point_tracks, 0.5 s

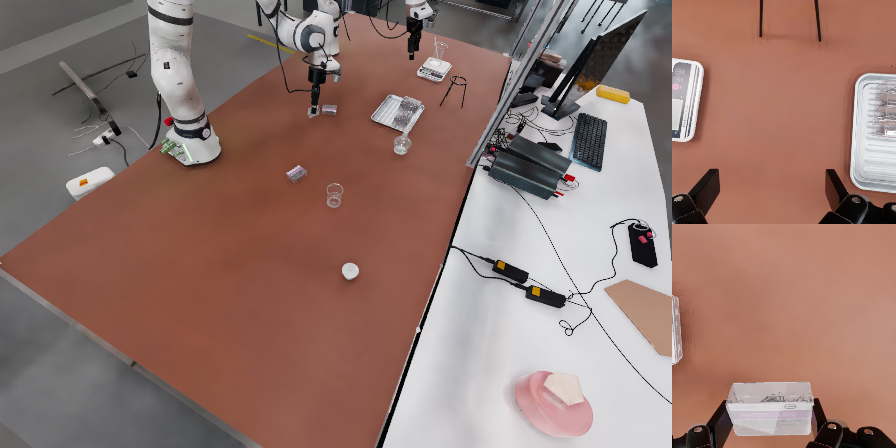R -96 -505 1328, -14 76 63, 1 64 -77, 67. L 383 -825 1478, 18 61 77, -39 76 -51, 89. Camera 860, 7 -59 -81
0: (316.7, 80.0, 1.253)
1: (314.6, 105.7, 1.362)
2: (313.6, 112.6, 1.295)
10: (414.7, 28.2, 1.385)
11: (411.3, 60.8, 1.450)
12: (417.1, 50.2, 1.506)

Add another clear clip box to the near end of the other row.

0: (345.0, 76.8, 1.304)
1: (353.7, 103.5, 1.382)
2: (350.1, 106.6, 1.348)
10: (416.7, 12.4, 1.396)
11: (405.8, 44.4, 1.463)
12: (413.6, 36.5, 1.523)
